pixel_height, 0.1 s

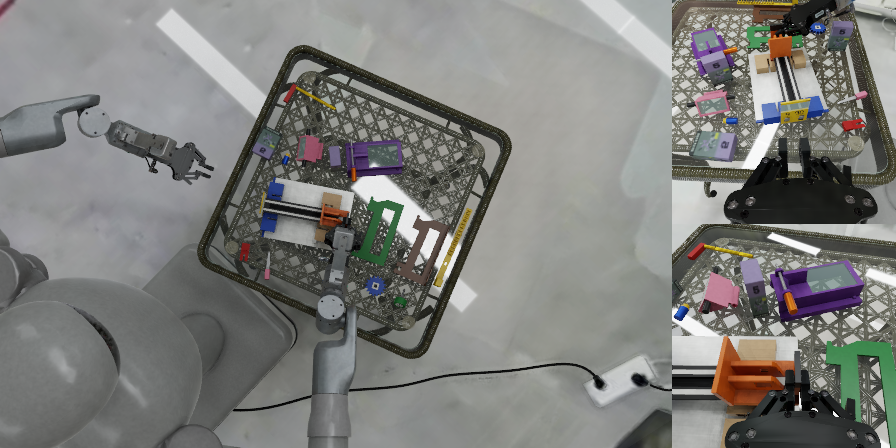R 25 1415 145, 16 50 85, 98 0 -18, 5. L -296 1307 253, 82 49 -30, -35 1 -94, 12. Camera 1491, 0 99 10, 100 0 0

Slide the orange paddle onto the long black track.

R343223074500500500495 L206171184500500500499
